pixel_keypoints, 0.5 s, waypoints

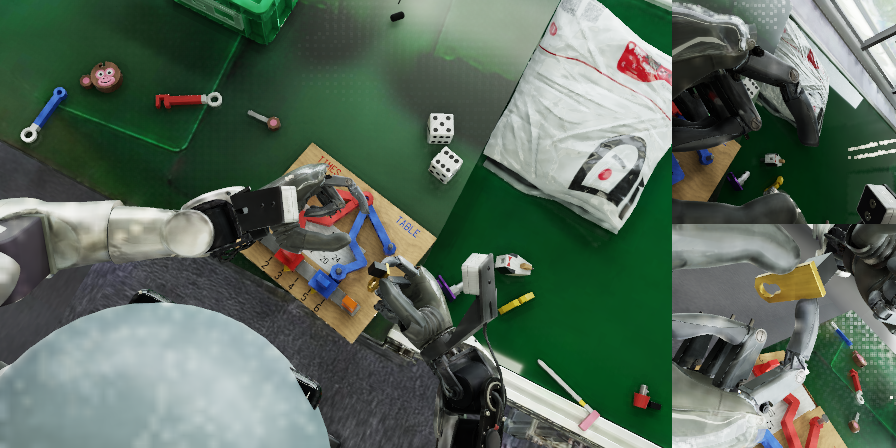R 65 68 949, -85 -33 -42, -7 -71 70, 17, tips 90 103 103, 39 134 132, 15 103 70, -4 109 76, -20 104 68. L 19 -1 902, 83 55 -3, -55 83 -10, 32, tips 95 -105 96, 41 -145 134, 15 -102 70, -3 -112 70, -17 -107 70. Camera 1157, 0 -27 -96

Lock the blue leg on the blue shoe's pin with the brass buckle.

R614612502549582501547566489i500500500m500500500 L439437484503545514529493493t500500500i500500500m500500500
